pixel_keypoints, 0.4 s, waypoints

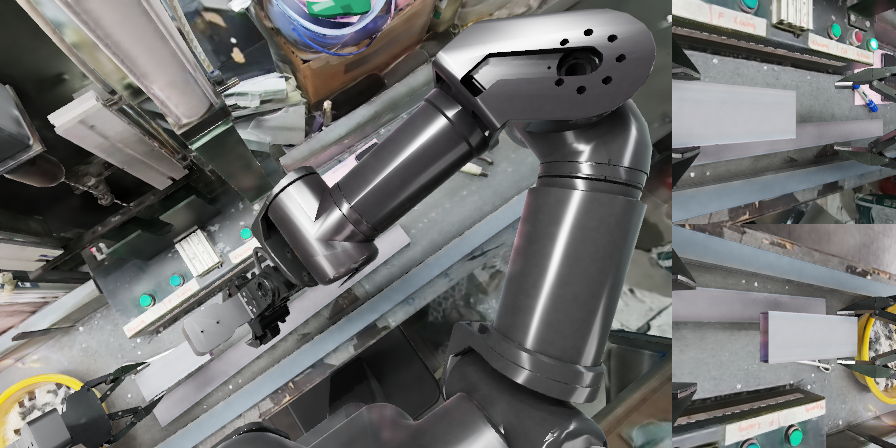R -168 171 576, -51 50 70, -57 -81 16, 69. L -318 271 556, 56 -23 80, 57 80 -17, 50. Camera 759, 0 -20 -98

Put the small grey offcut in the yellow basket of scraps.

R430609500421678499393610501 L209826516300753518284721510
